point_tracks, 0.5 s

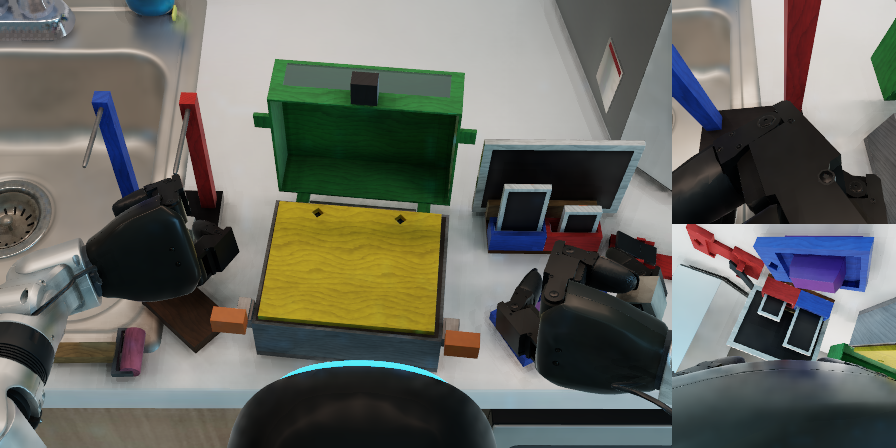R 188 40 762, 12 -45 89, -93 27 26, 52, tips -43 50 123, -42 111 117, -61 44 48. L -141 2 893, 12 -17 98, 99 11 -10, 14, tips 37 78 120, 38 97 115, 60 45 48. Camera 757, -2 -59 -81
0: (588.3, 358.9, 0.655)
1: (615.3, 261.6, 0.752)
2: (526.6, 285.0, 0.771)
3: (-0.043, 0.050, 0.123)
4: (-0.042, 0.111, 0.117)
5: (-0.061, 0.044, 0.048)
10: (146.3, 252.3, 0.776)
11: (204.2, 228.5, 0.892)
12: (169.2, 224.6, 0.895)
13: (0.037, 0.078, 0.120)
14: (0.038, 0.097, 0.115)
15: (0.060, 0.045, 0.048)

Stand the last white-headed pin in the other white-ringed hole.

0: (588.1, 358.9, 0.655)
1: (614.0, 262.0, 0.753)
2: (527.5, 284.7, 0.771)
4: (-0.042, 0.110, 0.117)
10: (148.9, 258.7, 0.783)
11: (198.7, 232.8, 0.899)
12: (178.2, 230.4, 0.901)
13: (0.037, 0.077, 0.120)
